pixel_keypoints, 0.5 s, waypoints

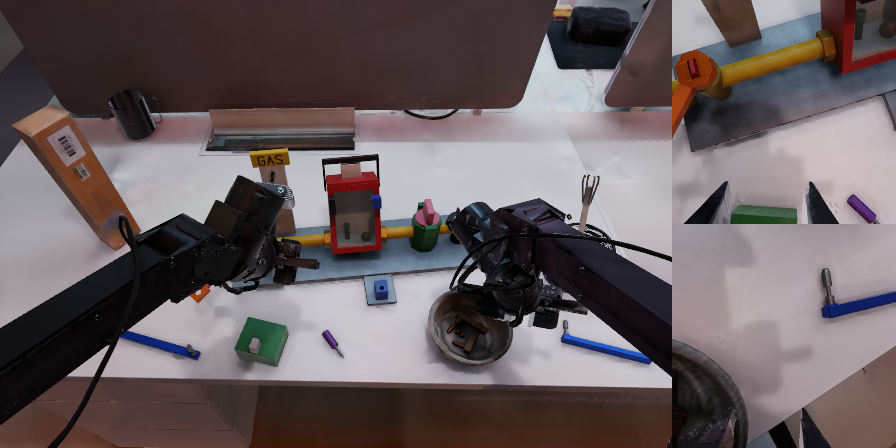R 288 144 662, 44 51 74, 82 10 -56, 29. L -94 51 656, 14 8 99, 98 12 -15, 29. Camera 707, -4 -63 -77

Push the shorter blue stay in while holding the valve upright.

R716586505712624502733667484 L412550500455553500422547501
